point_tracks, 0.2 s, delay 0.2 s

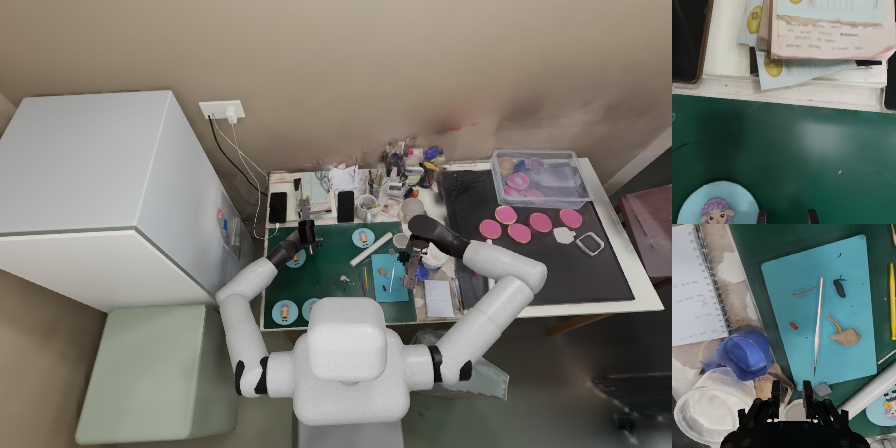R 275 150 1317, 1 47 88, -97 -19 12, 21. L -103 91 1442, -1 22 97, 99 -16 5, 41. Camera 1364, -2 -48 -88
0: (413.5, 250.5, 1.211)
1: (413.1, 264.4, 1.315)
2: (402.4, 262.2, 1.319)
10: (309.6, 240.7, 1.325)
11: (318.6, 244.5, 1.443)
12: (304.1, 246.9, 1.440)

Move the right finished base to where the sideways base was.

0: (413.6, 250.4, 1.211)
1: (413.1, 264.3, 1.314)
2: (402.5, 262.1, 1.319)
10: (325.4, 241.0, 1.328)
11: (333.9, 242.6, 1.447)
12: (319.2, 243.2, 1.448)
